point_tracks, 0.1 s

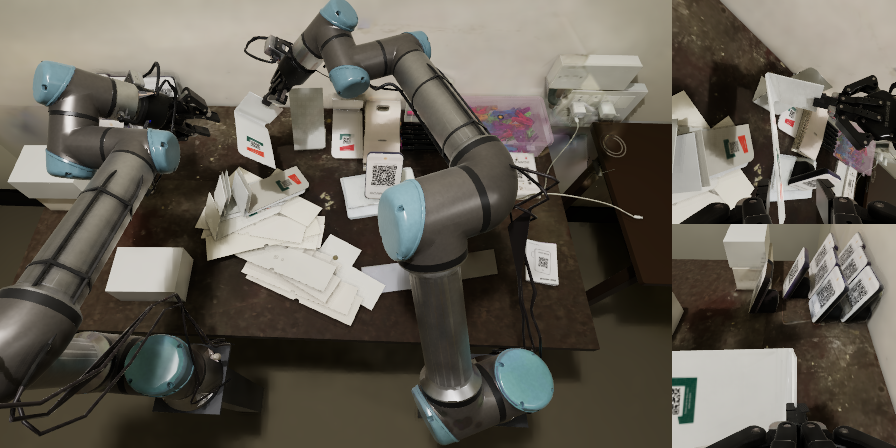R -178 -322 1052, -61 36 70, 1 -88 47, 2. L -287 -226 918, 64 4 77, 64 -57 -51, 41. Camera 1055, -1 -46 -89
0: (292.5, 71.5, 0.968)
1: (267.3, 103.6, 1.047)
2: (268.1, 97.3, 1.057)
10: (157.8, 111.3, 0.825)
11: (216.1, 115.1, 0.902)
12: (203.1, 133.9, 0.933)

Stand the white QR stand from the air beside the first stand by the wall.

0: (293.3, 63.5, 0.949)
1: (268.0, 93.9, 1.033)
2: (270.8, 89.0, 1.044)
10: (157.9, 111.3, 0.825)
11: (216.1, 115.2, 0.902)
12: (203.2, 133.9, 0.933)
